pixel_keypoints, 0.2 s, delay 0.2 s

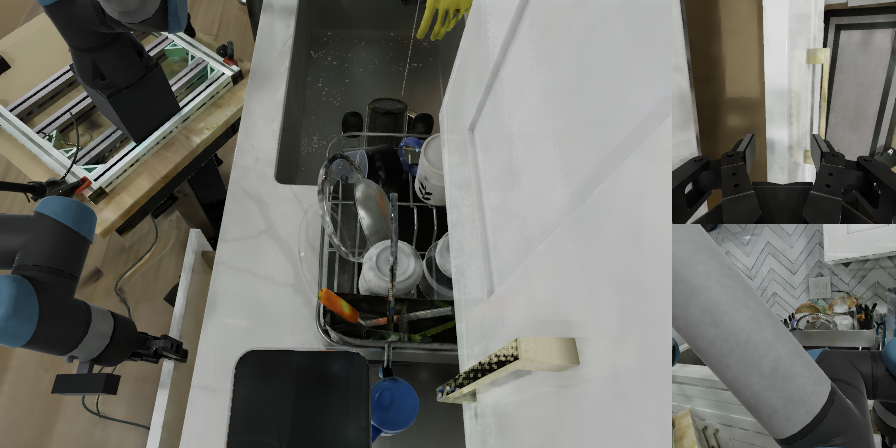R -288 223 748, 35 44 83, -94 13 32, 50. Camera 951, -1 -46 -89

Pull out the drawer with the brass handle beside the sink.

R247671503314694514282695502
